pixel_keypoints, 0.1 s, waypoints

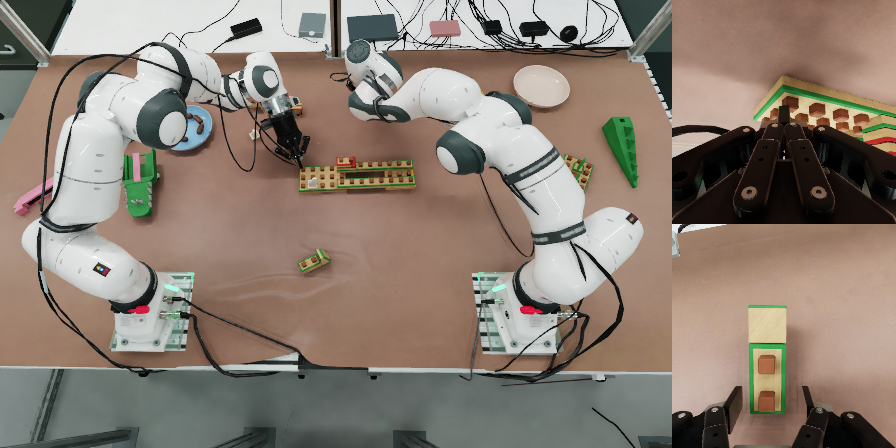R 119 -477 1383, 16 -2 99, 96 25 -15, 57. L -120 -196 1247, 32 86 40, 89 -41 19, 0. Camera 1087, -2 -42 -91

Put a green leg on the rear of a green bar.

R529287500523302499540308501 L452367515468415515463420515
